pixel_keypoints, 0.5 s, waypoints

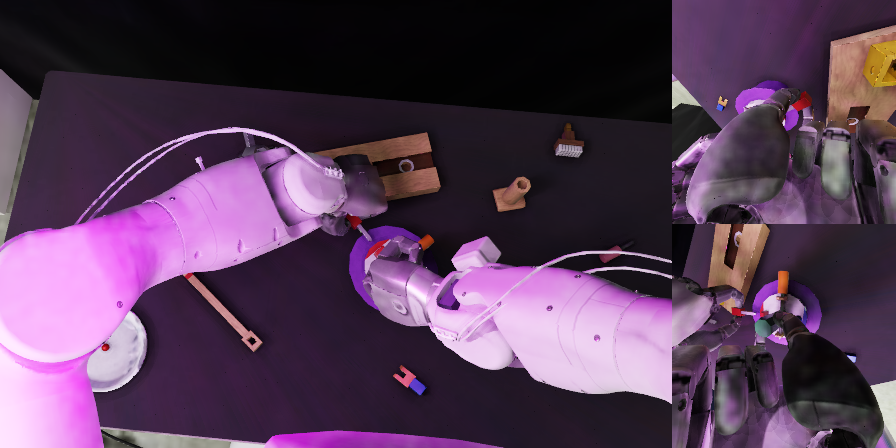R 92 56 844, 6 -42 90, 100 9 -2, 24, tips -46 -79 198, -43 -112 198, -24 -78 97, -4 -79 90, 16 -86 80. L 28 -4 917, -11 32 94, 76 -58 28, 13, tips -40 89 191, -41 111 192, -24 82 99, -5 83 92, 16 87 82. Camera 953, 0 -26 -97

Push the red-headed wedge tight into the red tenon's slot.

R567626500556557500570559500 L536460496525496494517507498t500500500m500500500r500500500
